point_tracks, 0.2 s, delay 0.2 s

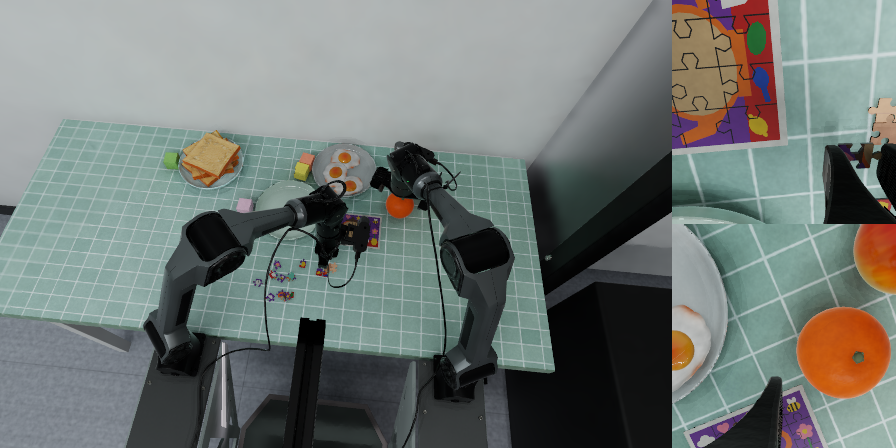R 165 -72 1032, 10 26 96, 88 43 -21, 99. L -17 67 1027, -1 46 89, -19 87 -46, 23. Camera 979, 2 -46 -89
0: (404.2, 178.1, 0.917)
1: (380.2, 185.7, 1.044)
2: (423.4, 205.4, 1.020)
10: (329.2, 229.1, 0.921)
11: (327.5, 258.6, 1.017)
12: (330.9, 243.2, 1.037)

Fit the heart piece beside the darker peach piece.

0: (404.2, 178.1, 0.917)
1: (380.0, 185.7, 1.045)
2: (423.6, 205.4, 1.020)
10: (329.3, 231.4, 0.928)
11: (327.4, 260.1, 1.025)
12: (330.9, 245.3, 1.043)
